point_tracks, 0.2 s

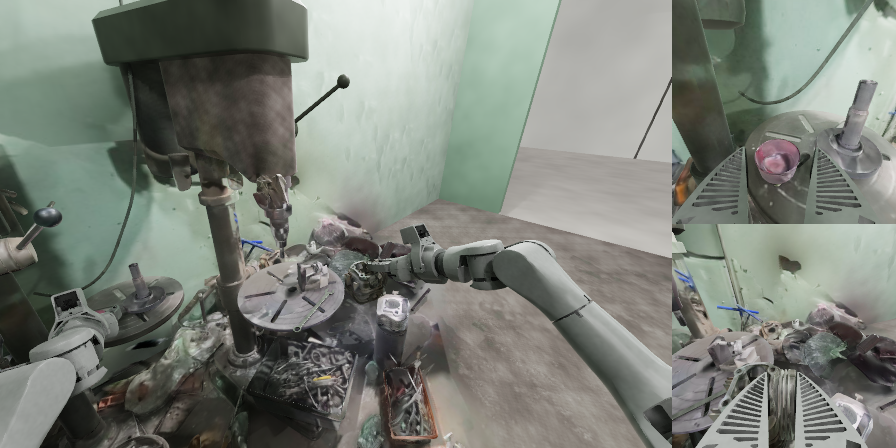R 118 119 794, -48 14 87, 86 -15 50, 34. L -608 236 676, -61 8 79, 75 -27 60, 87. Base. Camera 546, 1 -91 -42
0: (404.8, 264.1, 0.690)
1: (368.8, 266.7, 0.780)
2: (383.3, 262.6, 0.807)
10: (86.4, 329.3, 0.581)
11: (118.7, 308.7, 0.708)
12: (63.2, 329.3, 0.644)
base: (0.000, 0.000, 0.000)

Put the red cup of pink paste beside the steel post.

0: (404.8, 264.0, 0.690)
1: (373.4, 265.3, 0.789)
2: (378.7, 263.8, 0.799)
10: (86.4, 330.2, 0.573)
11: (120.0, 308.7, 0.701)
12: (63.3, 329.5, 0.636)
